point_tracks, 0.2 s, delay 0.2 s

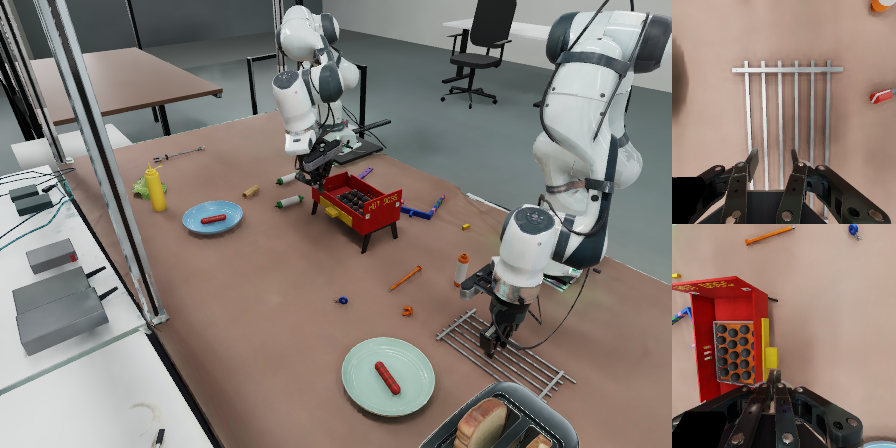R -48 -108 1287, 22 72 66, -78 53 -32, 1. L 365 281 967, 1 83 56, 77 -36 53, 41. Camera 806, 0 -84 -55
0: (309.8, 155.2, 1.208)
1: (322.7, 186.5, 1.290)
2: (317.2, 189.9, 1.283)
10: (508.3, 310.0, 0.900)
11: (504.3, 341.1, 0.983)
12: (489.0, 355.0, 0.951)

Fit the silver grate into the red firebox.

0: (309.5, 155.2, 1.208)
1: (322.3, 186.6, 1.290)
2: (317.0, 189.9, 1.283)
10: (507.3, 314.5, 0.904)
11: (503.3, 345.8, 0.986)
12: (488.1, 359.5, 0.954)
